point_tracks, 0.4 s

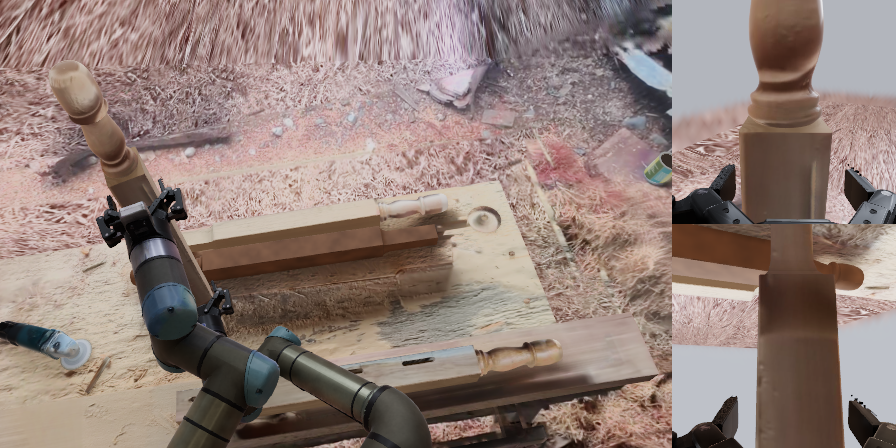R -342 162 1341, -38 -59 71, -91 37 -19, 87. L -364 -59 1010, -40 -64 65, 91 -37 19, 87. Camera 1483, -5 -55 -83
0: (205.9, 326.7, 1.256)
1: (216.2, 282.4, 1.352)
2: (173.8, 299.5, 1.331)
10: (148.3, 234.6, 0.931)
11: (165.1, 181.0, 1.020)
12: (107.6, 202.1, 0.999)

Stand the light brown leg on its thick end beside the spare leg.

0: (243.9, 344.7, 1.205)
1: (248.4, 300.0, 1.306)
2: (208.1, 324.3, 1.288)
10: (155.6, 280.3, 0.912)
11: (184.8, 225.3, 1.004)
12: (127.3, 243.3, 0.999)
